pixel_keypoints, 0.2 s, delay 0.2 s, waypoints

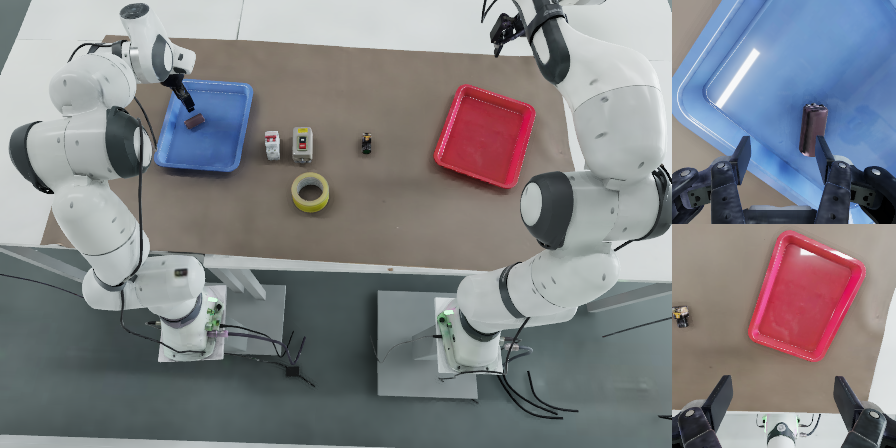R 423 -398 965, -1 38 93, 100 2 0, 88. L -472 -381 1281, -1 35 94, 61 74 -28, 62. Camera 1142, 2 -35 -94

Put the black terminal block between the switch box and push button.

R701184500656248500700250500 L348308525367356524353331522
